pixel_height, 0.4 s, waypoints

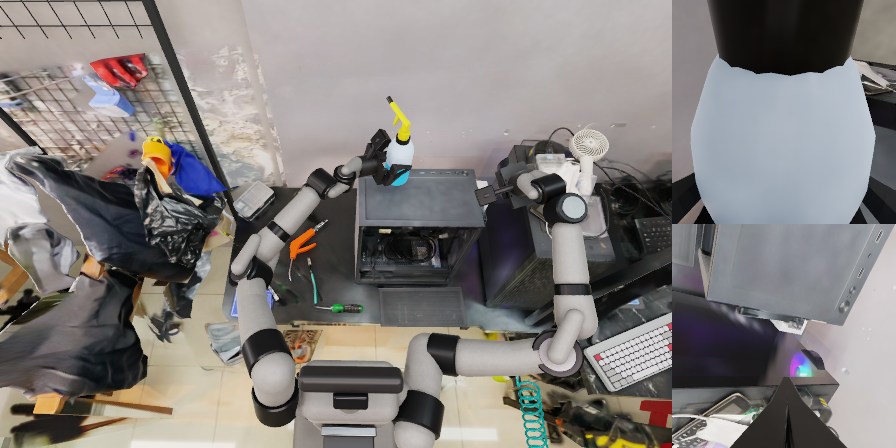R 420 865 590, -6 90 42, -31 -42 85, 0. L 167 863 699, 92 19 35, 36 -1 -93, 69. Camera 1437, -1 87 50, 100 2 0

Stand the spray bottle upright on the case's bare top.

R502191573500500500500 L432165554501505499459
